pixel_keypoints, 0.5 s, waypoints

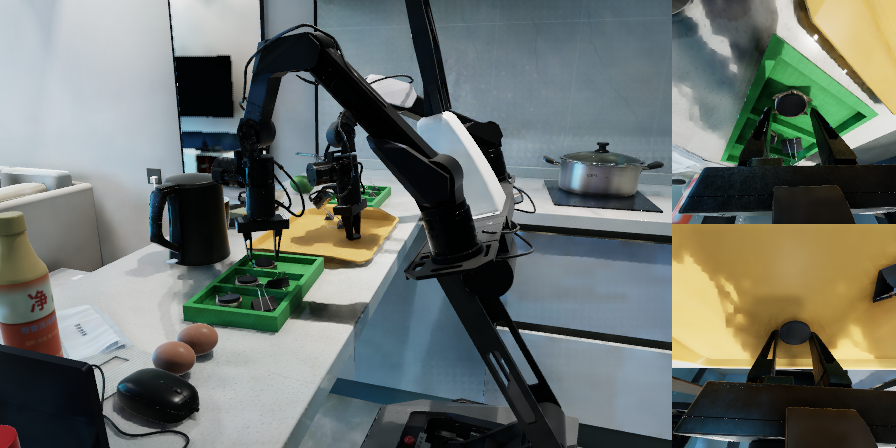R 49 25 1244, 15 97 21, 43 -25 87, 37. L -149 65 1011, 0 96 28, 95 -8 29, 46. Camera 389, 0 -96 -28

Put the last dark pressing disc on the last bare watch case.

R512441501515514504522507498 L427458498446540499411545496
